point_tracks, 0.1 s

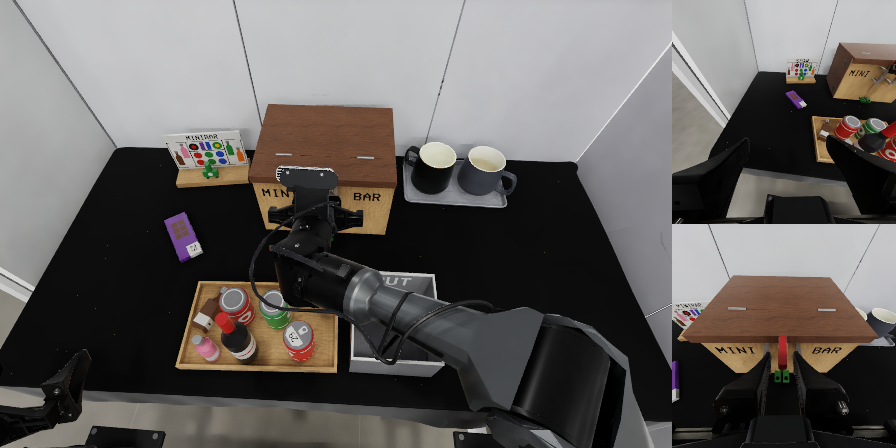R -25 -45 587, 6 -45 89, 100 4 -5, 27. L -365 174 415, -6 -39 92, 100 -8 3, 99. Camera 638, 0 -57 -82
0: (312.8, 230.5, 0.480)
1: (307.4, 197.5, 0.588)
2: (334.9, 198.4, 0.586)
10: (-66.4, 471.4, 0.305)
11: (84.5, 362.7, 0.417)
12: (-15.4, 371.5, 0.414)

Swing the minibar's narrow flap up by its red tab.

0: (312.8, 227.0, 0.479)
1: (308.1, 194.0, 0.586)
2: (332.4, 194.8, 0.585)
10: (-66.4, 471.4, 0.305)
11: (84.5, 362.6, 0.417)
12: (-15.4, 371.4, 0.414)
